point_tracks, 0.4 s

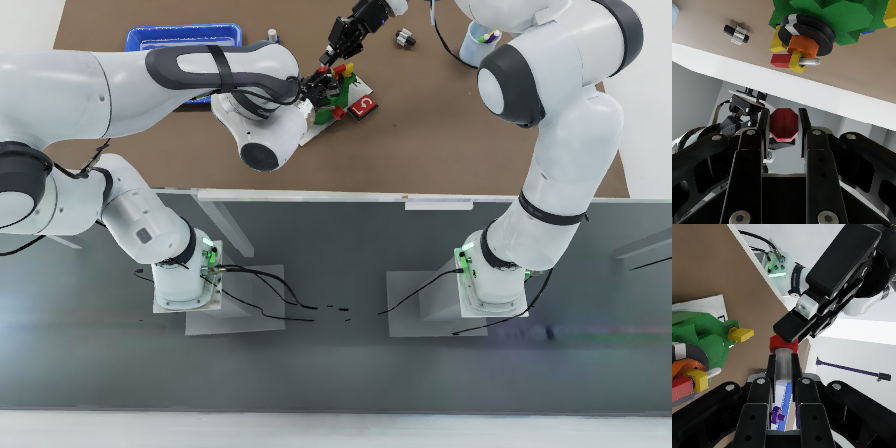R -21 -381 967, -71 67 23, -35 -5 -93, 16. L -30 -345 963, 31 -68 67, -93 -8 35, 26. Camera 1001, 1 -31 -95
0: (364.1, 20.1, 0.939)
1: (329.7, 63.4, 0.984)
2: (324.0, 57.0, 0.950)
10: (304.4, 99.8, 0.883)
11: (314.0, 75.5, 0.971)
12: (332.1, 74.8, 0.955)

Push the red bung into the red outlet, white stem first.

0: (364.1, 20.0, 0.939)
1: (330.7, 64.6, 0.990)
2: (322.8, 55.8, 0.944)
10: (304.3, 100.4, 0.882)
11: (319.0, 75.7, 0.966)
12: (326.9, 75.4, 0.959)
